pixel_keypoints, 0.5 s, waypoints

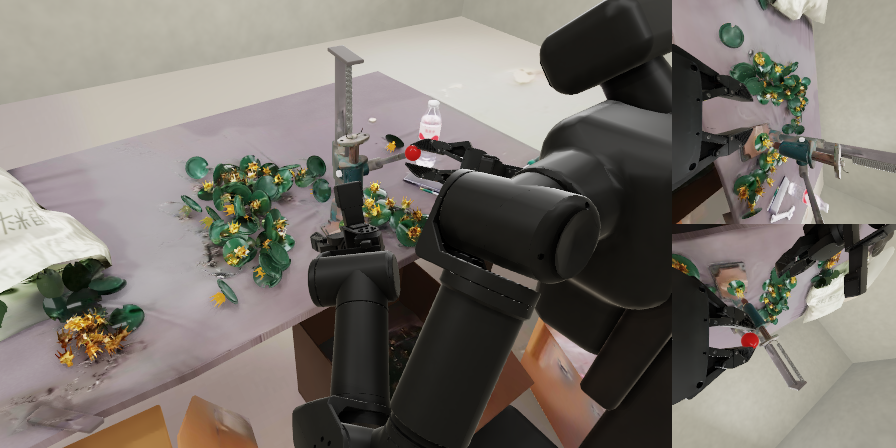R 166 -148 968, -84 -27 47, 24 -96 -12, 34. L -12 24 994, -29 -14 95, 94 -21 26, 53. Camera 815, 0 -77 -64

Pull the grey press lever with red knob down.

R629500555578489562580461547 L512531500511511501478523499
